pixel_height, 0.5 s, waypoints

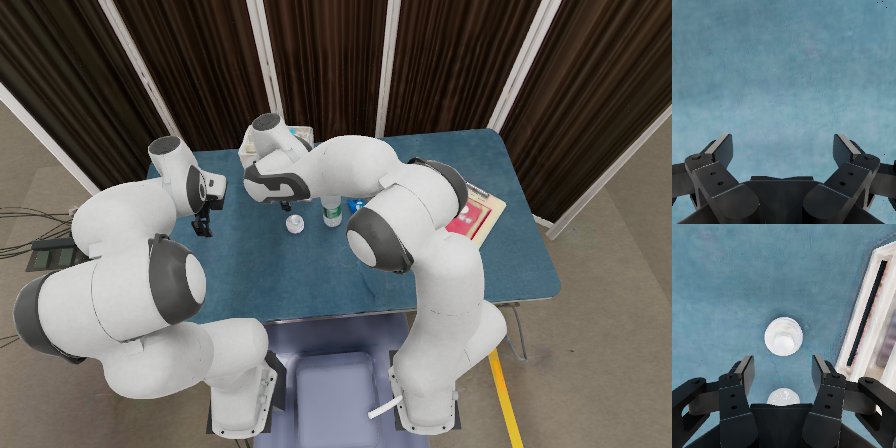R -177 952 648, 1 100 0, -16 0 99, 50. L -389 930 561, 0 100 0, -1 0 -100, 85. Camera 1118, -2 86 51, 100 2 0

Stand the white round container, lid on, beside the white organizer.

done
